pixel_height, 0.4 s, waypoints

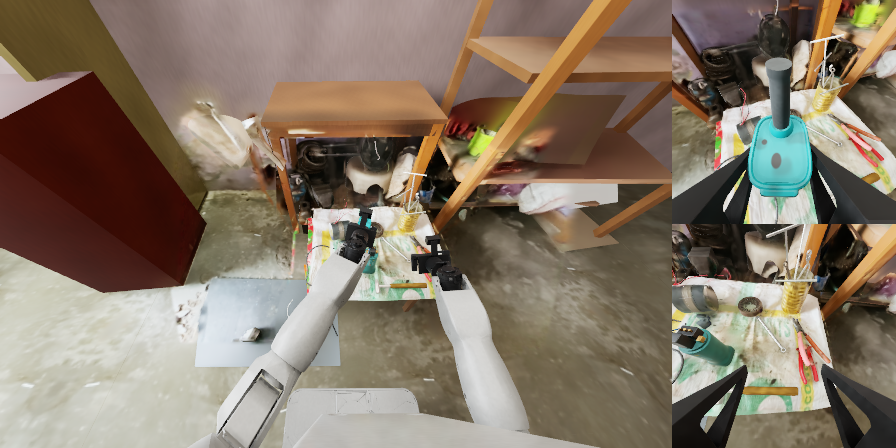R 347 727 432, 5 62 79, 99 -13 3, 89. L 106 649 509, 25 48 84, 95 2 -30, 53. Base. Camera 968, 0 78 63, 100 0 0

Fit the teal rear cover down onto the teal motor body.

R425255241500500500500 L377232300499506498459 B500500500
